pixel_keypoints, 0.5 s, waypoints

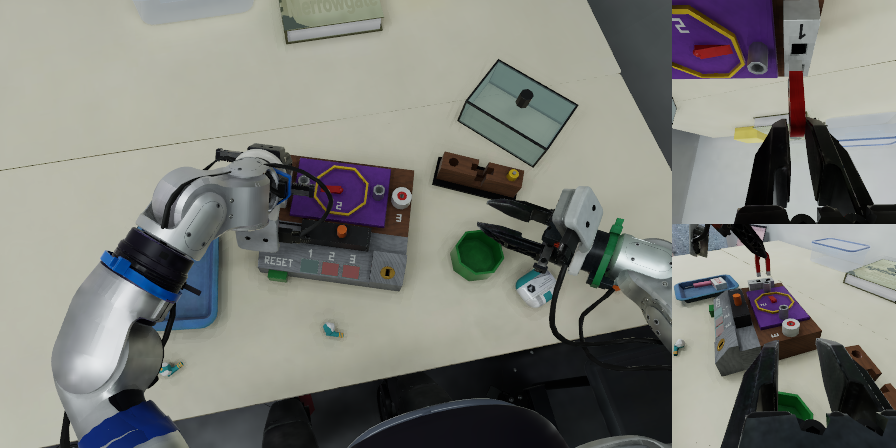R 185 -9 601, -86 -33 40, 46 -83 30, 23. L -72 -80 633, 10 -32 94, -99 -15 6, 9. Camera 686, 0 -35 -94

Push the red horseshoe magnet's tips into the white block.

R760542500646514499661465501 L418447522434411518449414519
